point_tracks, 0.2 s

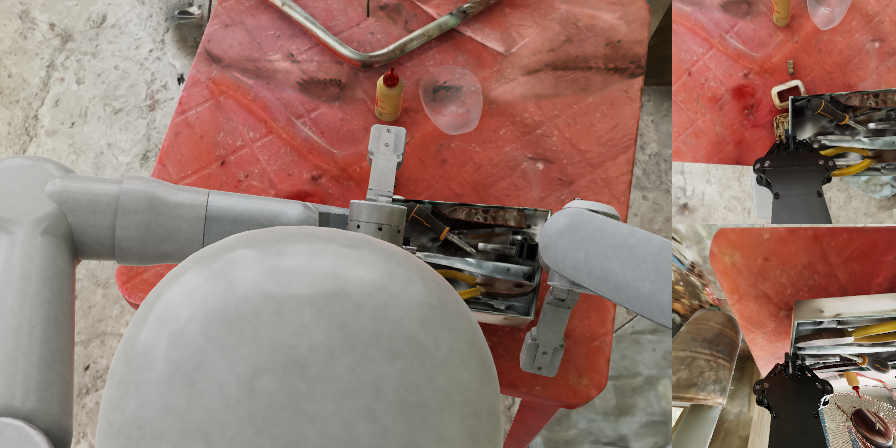R 270 46 1087, 8 9 99, -97 -21 10, 3. L 52 24 1101, 6 1 100, 99 12 -6, 3. Camera 1108, 0 -41 -91
0: (560.6, 254.6, 0.968)
1: (552.4, 261.2, 1.086)
2: (534.8, 257.5, 1.088)
10: (374.8, 243.1, 0.981)
11: (384.3, 243.0, 1.100)
12: (367.1, 240.8, 1.101)

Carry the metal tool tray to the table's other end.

0: (582.4, 259.5, 0.961)
1: (571.8, 265.2, 1.079)
2: (556.4, 261.6, 1.081)
10: (394.5, 245.4, 0.975)
11: (401.9, 243.8, 1.094)
12: (386.8, 241.6, 1.096)
